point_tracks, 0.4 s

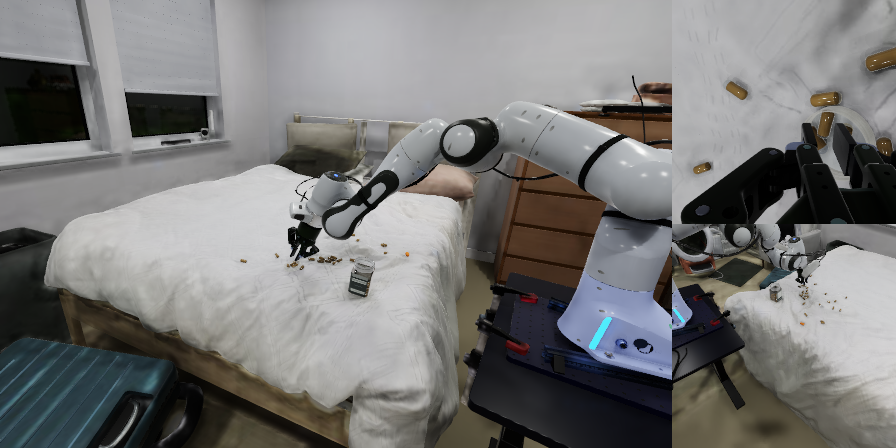R -144 112 1173, -42 73 54, 72 63 -29, 20. Camera 564, 4 -94 -35
0: (308.1, 231.3, 1.109)
1: (291.5, 252.0, 1.179)
2: (299.3, 259.4, 1.167)

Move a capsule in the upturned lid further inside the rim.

0: (309.3, 226.8, 1.100)
1: (293.4, 248.0, 1.172)
2: (301.3, 256.0, 1.157)
